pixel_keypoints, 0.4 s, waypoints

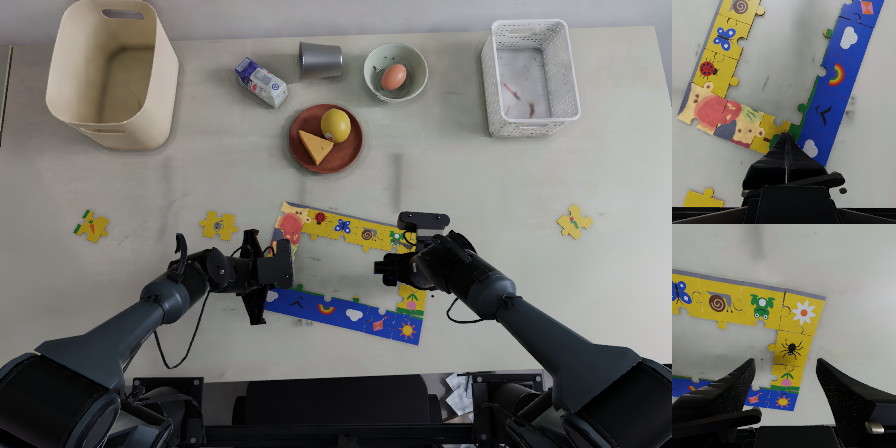R 144 90 793, -2 20 98, 100 7 1, 78. L -116 101 816, 35 15 93, 11 97 -19, 0. Camera 834, 0 -21 -98

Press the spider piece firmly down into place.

R596556510554558512609577505 L404577504438591504437575504
